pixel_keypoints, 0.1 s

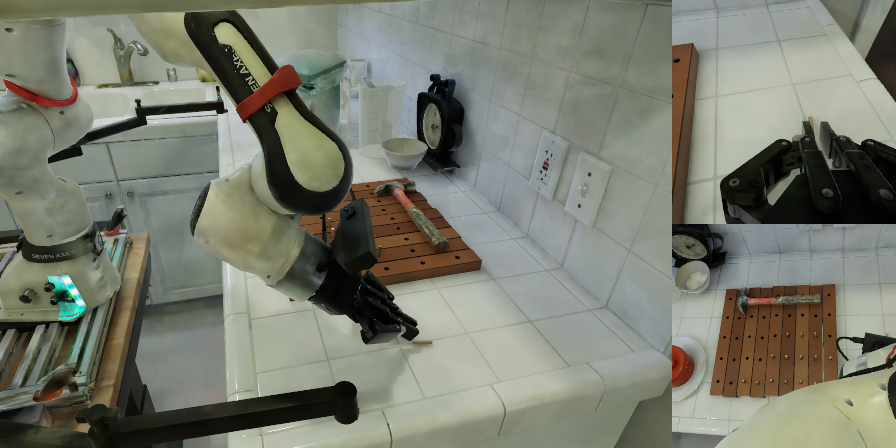R 106 153 649, 80 50 34, 3 52 -85, 15. Camera 500, 0 -86 -52

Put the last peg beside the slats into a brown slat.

R513604505573649501577671507
